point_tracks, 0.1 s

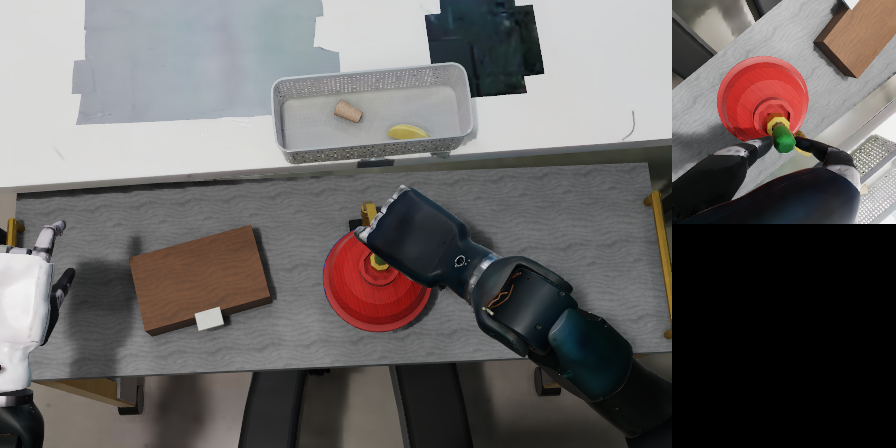R 54 34 952, -20 15 97, -81 -59 -8, 17, tips -3 95 168, -4 139 176, -13 98 123, -34 102 116, -48 104 110. L -293 40 888, 10 -32 94, 13 -93 -34, 62, tips 1 109 135, 1 194 135, 10 127 91, 27 127 89, 49 130 87. Camera 1004, 0 -28 -96
0: (413.6, 241.0, 0.836)
1: (396.3, 263.8, 0.953)
2: (370.0, 244.6, 0.951)
3: (-0.003, 0.095, 0.168)
4: (-0.004, 0.139, 0.176)
5: (-0.013, 0.098, 0.123)
6: (-0.034, 0.102, 0.116)
7: (-0.048, 0.104, 0.110)
10: (7.0, 308.9, 0.775)
11: (61.3, 225.8, 0.875)
12: (59.6, 296.4, 0.902)
13: (0.001, 0.109, 0.135)
14: (0.001, 0.194, 0.135)
15: (0.010, 0.127, 0.091)
16: (0.027, 0.127, 0.089)
17: (0.049, 0.130, 0.087)

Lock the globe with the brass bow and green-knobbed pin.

0: (412.8, 242.3, 0.847)
1: (391.2, 260.9, 0.964)
2: (377.3, 250.7, 0.963)
10: (7.0, 309.0, 0.776)
11: (61.3, 224.1, 0.874)
12: (59.6, 298.0, 0.903)
14: (0.001, 0.194, 0.136)
